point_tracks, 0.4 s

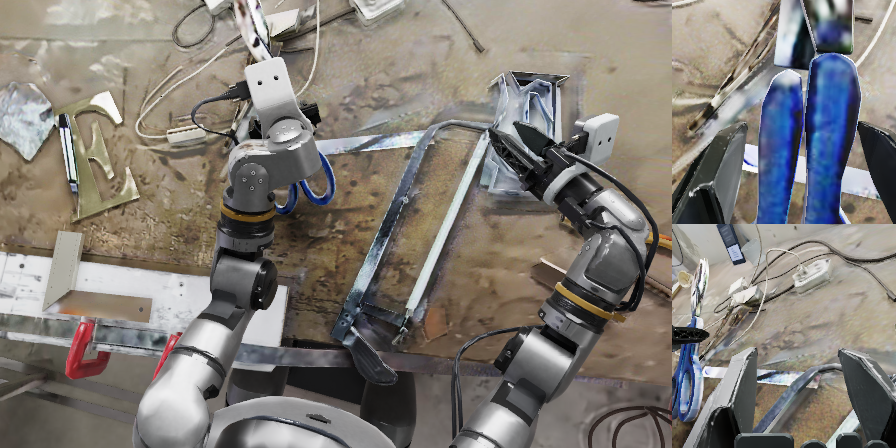R 216 -116 681, -56 -70 44, 79 -28 55, 47. L -78 -153 758, -18 -44 88, 95 -32 4, 61. Camera 802, 0 -18 -98
0: (580.7, 196.9, 0.628)
1: (491.6, 136.8, 0.662)
2: (524.3, 127.0, 0.699)
10: (289.5, 140.4, 0.652)
11: (307.9, 105.3, 0.759)
12: (252.5, 123.6, 0.756)

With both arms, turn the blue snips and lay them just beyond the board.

0: (621.7, 212.1, 0.612)
1: (524.3, 167.8, 0.683)
2: (564.4, 154.1, 0.706)
10: (279.8, 141.4, 0.654)
11: (281.1, 116.8, 0.767)
12: (240.3, 145.4, 0.759)
